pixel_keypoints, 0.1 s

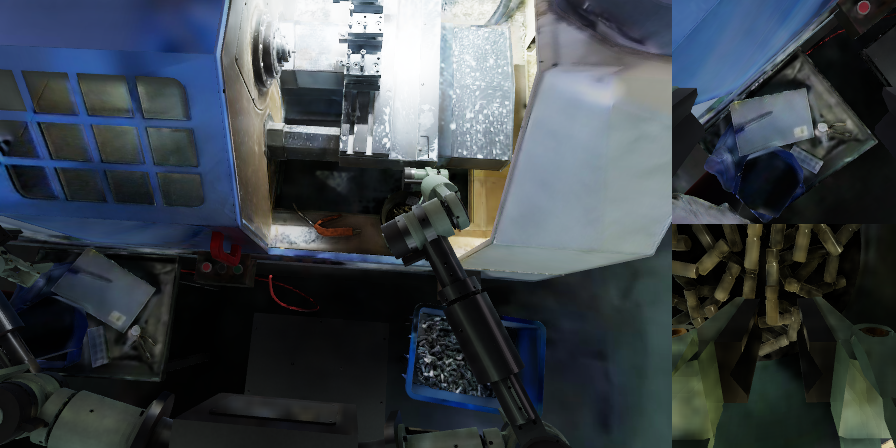R 266 -27 1288, 3 23 97, 46 -87 19, 18. L -592 51 788, 10 1 99, 72 69 -8, 75. Camera 1340, -3 -23 -97

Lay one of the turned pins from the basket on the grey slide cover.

R588475505580496505584484504
